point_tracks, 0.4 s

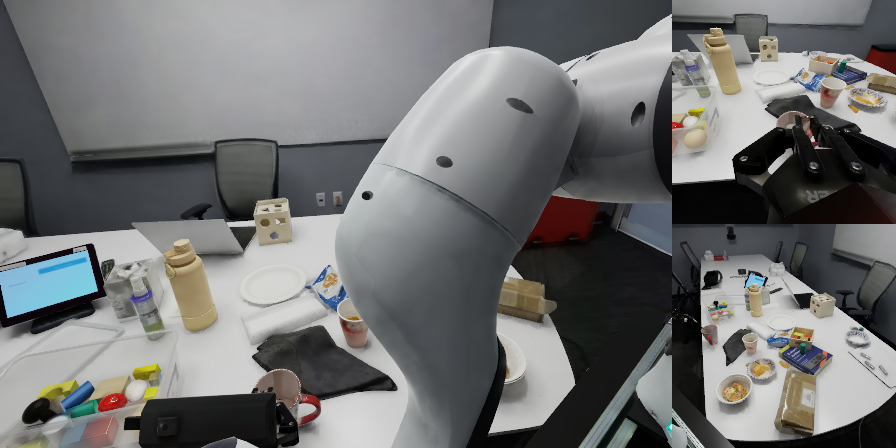R -112 264 496, 1 -8 100, 100 -6 -2, 19. Camera 630, -7 -90 -42
0: (237.0, 461.1, 0.377)
1: (249.3, 398.5, 0.497)
2: (274.8, 397.2, 0.496)

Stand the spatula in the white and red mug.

0: (236.4, 476.8, 0.372)
1: (255.4, 406.0, 0.491)
2: (268.6, 405.3, 0.490)
